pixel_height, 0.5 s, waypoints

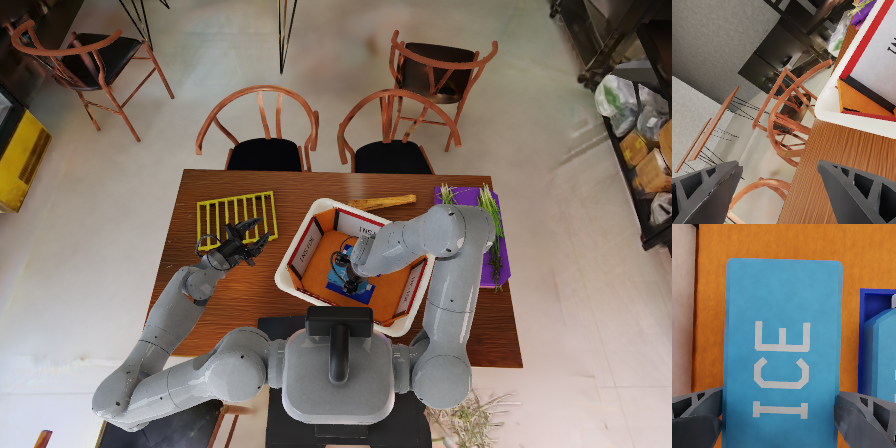R 35 1221 442, -19 98 10, 40 -1 92, 60. L -238 1082 560, 63 20 75, 35 79 -51, 44. Camera 1305, -1 89 47, 100 2 0

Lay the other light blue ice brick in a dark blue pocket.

R354285055498500499489 L247217171453441477506
